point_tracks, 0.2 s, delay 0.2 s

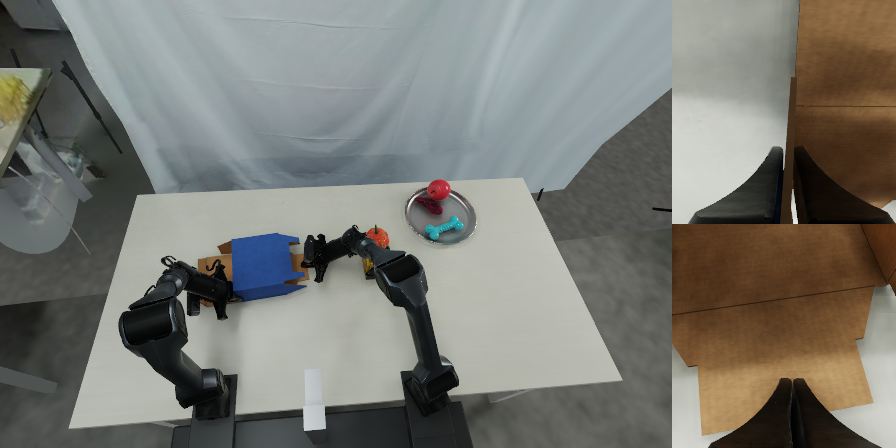R -100 132 1160, -69 39 61, 3 -83 56, 0. L -294 220 1057, 46 41 79, -21 -81 54, 5. Camera 1054, 3 -56 -83
0: (330.4, 252.0, 1.087)
1: (305.4, 267.0, 1.155)
2: (305.8, 261.6, 1.166)
10: (207.9, 286.9, 0.962)
11: (237.6, 293.7, 1.064)
12: (238.1, 301.4, 1.050)

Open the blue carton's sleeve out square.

0: (330.4, 252.0, 1.087)
1: (305.3, 267.0, 1.155)
2: (305.8, 261.6, 1.166)
10: (207.9, 286.9, 0.962)
11: (237.7, 294.4, 1.062)
12: (238.1, 300.6, 1.052)
